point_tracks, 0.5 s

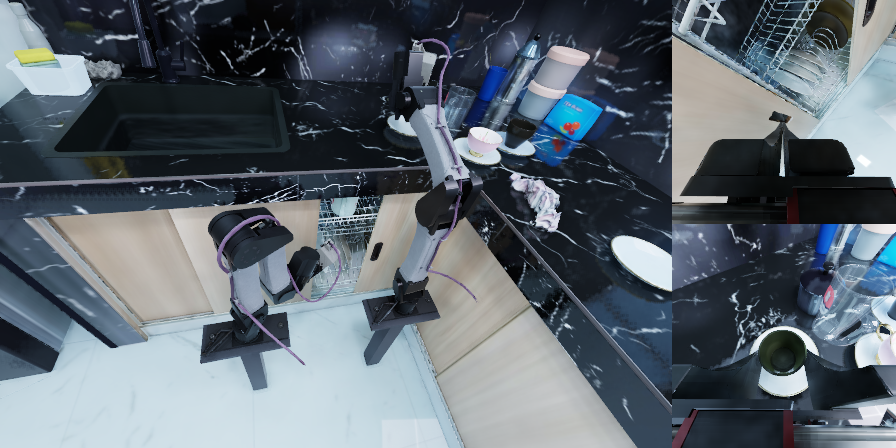R 232 -355 842, 44 -42 79, 87 40 -28, 61. L -91 122 936, 26 -32 91, 64 76 8, 0. Camera 416, 11 -68 -72
0: (402.2, 111.4, 0.747)
1: (399.8, 104.0, 0.853)
2: (425.0, 111.4, 0.830)
10: (295.1, 277.4, 0.827)
11: (311.1, 262.2, 0.937)
12: (307.3, 257.8, 0.935)

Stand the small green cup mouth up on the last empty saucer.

0: (402.2, 111.5, 0.747)
1: (401.3, 104.4, 0.851)
2: (423.3, 110.9, 0.832)
10: (291.8, 282.5, 0.840)
11: (306.0, 267.9, 0.954)
12: (302.7, 263.2, 0.951)
